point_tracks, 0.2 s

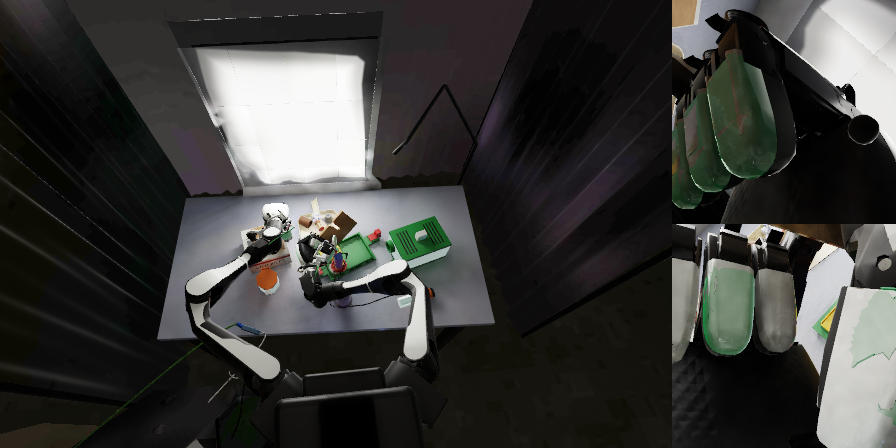R -15 46 1292, 76 -26 60, 64 45 -62, 7, tips 47 88 66, 47 55 69, 23 73 8, 36 71 -7, 49 71 -22. L -192 27 1358, 44 38 81, -24 -82 51, 47, tips 26 -109 77, 27 -35 81, 18 -73 13, 35 -70 1, 50 -70 -13. Camera 1280, -2 -51 -86
0: (304.8, 246.7, 1.220)
1: (329.4, 235.1, 1.300)
2: (334.1, 238.6, 1.283)
3: (0.047, 0.088, 0.066)
4: (0.047, 0.055, 0.069)
5: (0.023, 0.073, 0.008)
6: (0.036, 0.071, -0.007)
7: (0.049, 0.071, -0.022)
10: (266.3, 218.7, 1.260)
11: (283.9, 223.8, 1.375)
12: (286.9, 238.4, 1.341)
13: (0.026, -0.109, 0.077)
14: (0.027, -0.035, 0.081)
15: (0.018, -0.073, 0.013)
16: (0.035, -0.070, 0.001)
17: (0.050, -0.070, -0.013)

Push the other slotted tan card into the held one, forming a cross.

0: (304.8, 246.6, 1.220)
1: (330.0, 235.5, 1.298)
2: (333.5, 238.2, 1.286)
10: (261.7, 221.9, 1.266)
11: (279.5, 227.5, 1.380)
12: (282.1, 241.5, 1.347)
13: (0.026, -0.110, 0.077)
